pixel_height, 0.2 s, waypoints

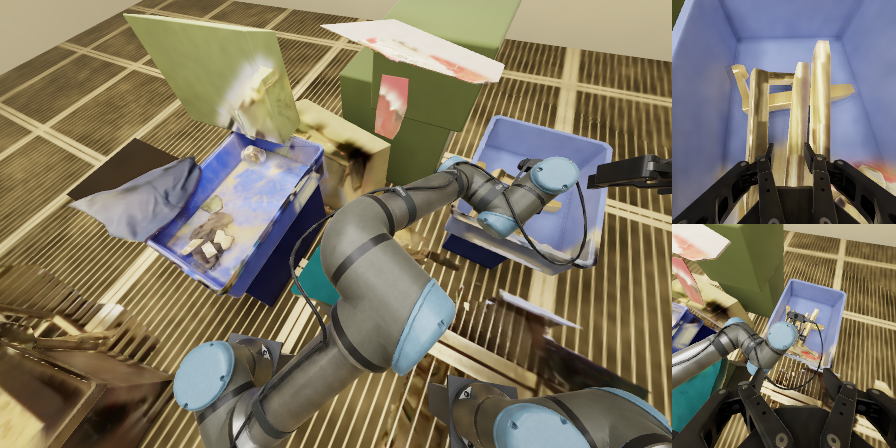R 414 331 232, 9 87 48, 98 0 -18, 87. L 490 696 430, 27 90 34, 83 -3 -56, 48. Camera 767, -7 87 49, 100 9 0

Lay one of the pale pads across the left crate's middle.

R624185437500500500501 L490190126499500501499
